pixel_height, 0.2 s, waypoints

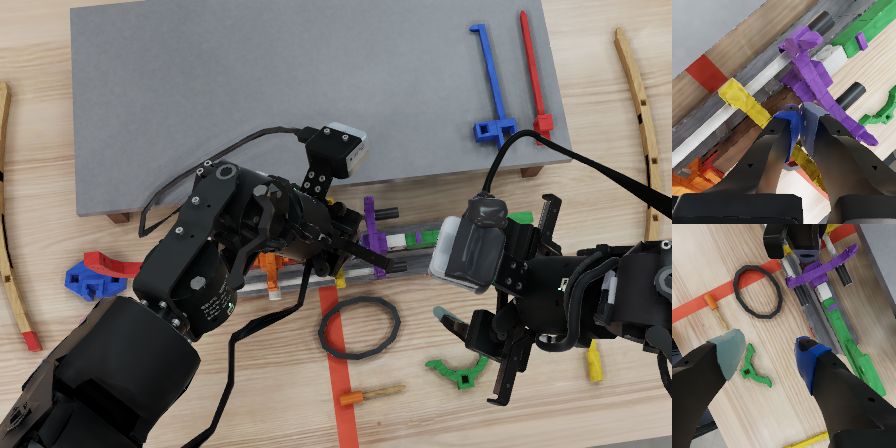R 98 653 117, -54 82 17, 32 1 95, 35. L 17 753 183, 46 88 5, 80 -39 -46, 0. Camera 824, 0 97 26, 100 0 0

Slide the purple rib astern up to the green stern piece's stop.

R453293170500500500501 L363241072501500500500
